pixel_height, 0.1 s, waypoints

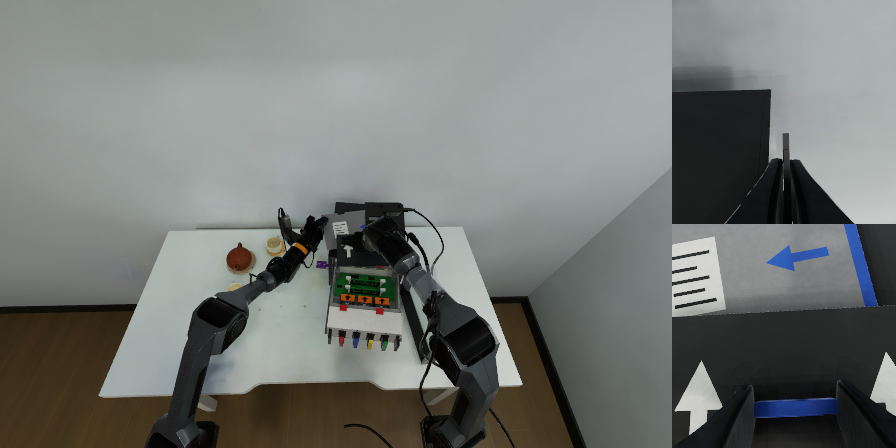R 100 694 503, -1 87 49, 100 1 1, 44. L -34 750 638, 52 0 86, 0 -100 0, 3. Camera 945, 1 77 64, 100 -1 0

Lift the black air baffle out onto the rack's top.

R368233252505492499494 L324221196500500500497
